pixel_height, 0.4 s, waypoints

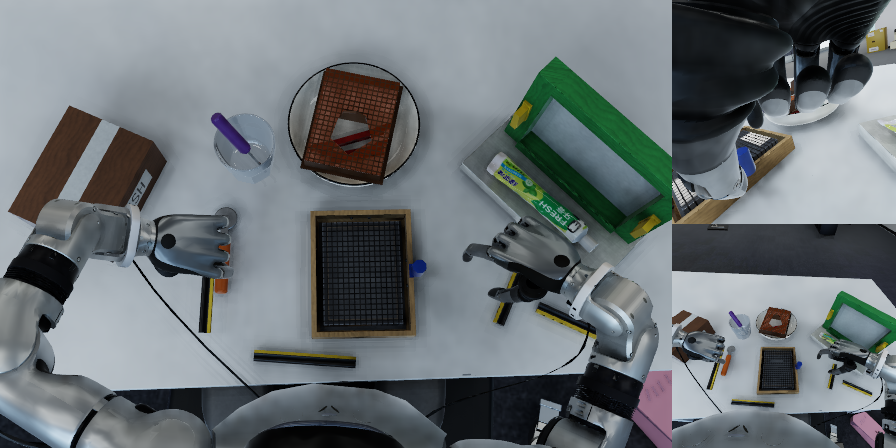R 179 855 160, -52 84 -15, 59 23 -77, 42, tips 3 -65 139, 3 -121 137, 13 -74 87, 27 -78 83, 40 -81 75. L -159 884 178, 5 100 2, 99 -4 -10, 12, tips -2 81 131, -5 108 130, 5 79 82, 19 82 79, 34 82 75. Camera 947, 0 97 25, 100 0 0

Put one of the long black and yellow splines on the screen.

R516274050526463461490t501497499i501504500 L299239072508489493488t500499500i500500500
